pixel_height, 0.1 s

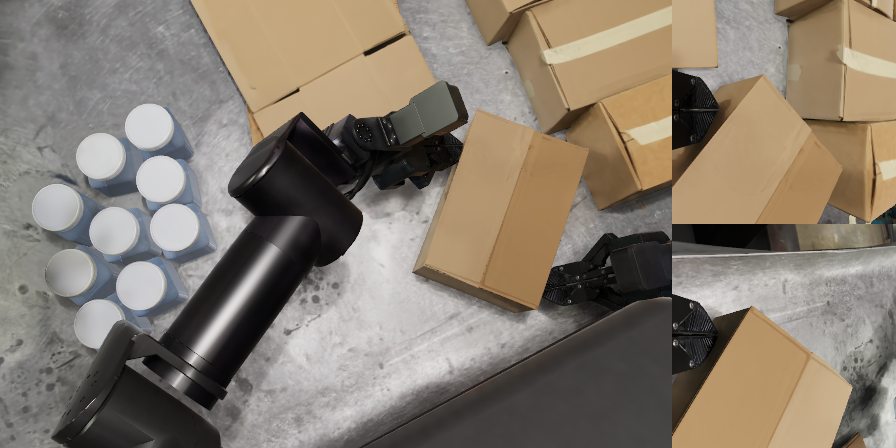R 281 883 69, -58 80 -11, -19 0 98, 0. L 158 881 259, 64 73 23, 33 0 -94, 0. Camera 957, 0 98 17, 100 0 0

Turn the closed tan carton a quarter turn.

R530295074499505504500 L463146075501495498500
